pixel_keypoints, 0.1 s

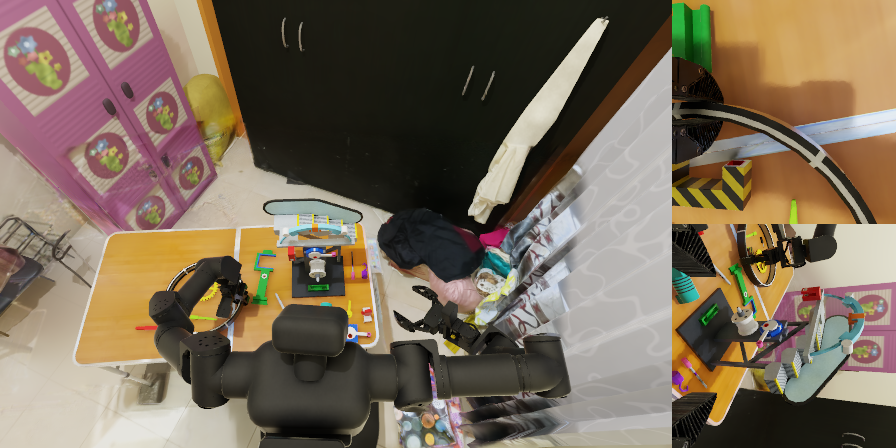R 219 252 1252, -74 -40 54, 64 -65 41, 105. L -396 328 1557, -2 52 85, -99 -13 6, 15. Camera 1521, 2 -52 -85

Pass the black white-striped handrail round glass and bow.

R595639500554629502573593498 L401599497405615497409615497
